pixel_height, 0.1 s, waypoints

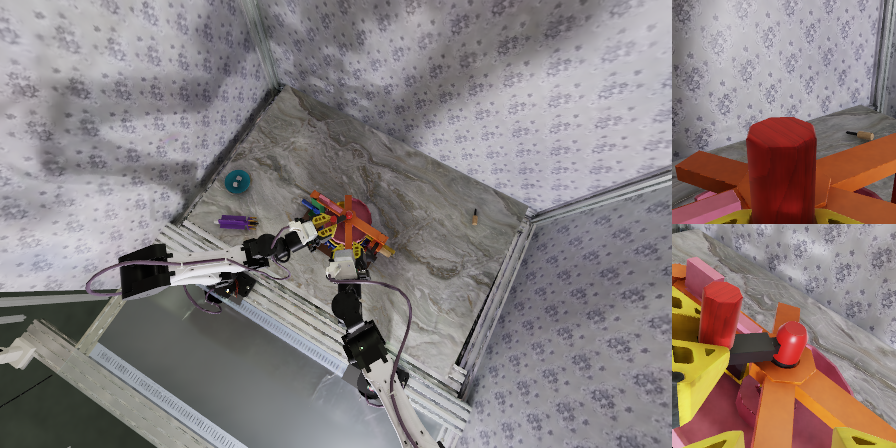R 33 670 92, 0 28 96, 96 -26 8, 28. L -12 703 165, 90 -6 44, 44 0 -90, 17. Camera 942, 0 97 23, 100 0 0

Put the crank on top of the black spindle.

R348247272500501501501 L333223237500502500483
